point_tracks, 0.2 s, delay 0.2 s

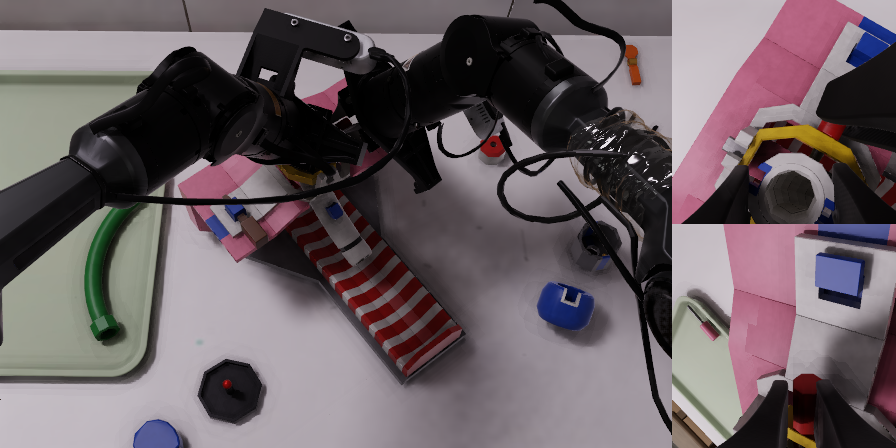R 7 -93 840, -51 15 85, 51 84 16, 11. L -37 -85 811, 24 -2 97, 92 31 -22, 34. Camera 864, -1 -43 -90
0: (417.0, 93.0, 0.738)
1: (335.2, 113.2, 0.837)
2: (351.9, 141.3, 0.842)
10: (253.2, 119.5, 0.694)
11: (323.1, 140.4, 0.805)
12: (269.7, 123.6, 0.817)

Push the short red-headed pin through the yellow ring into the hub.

0: (418.7, 92.5, 0.737)
1: (332.5, 105.2, 0.835)
2: (357.3, 146.7, 0.843)
10: (253.1, 119.5, 0.694)
11: (317.9, 138.9, 0.806)
12: (274.9, 125.3, 0.816)
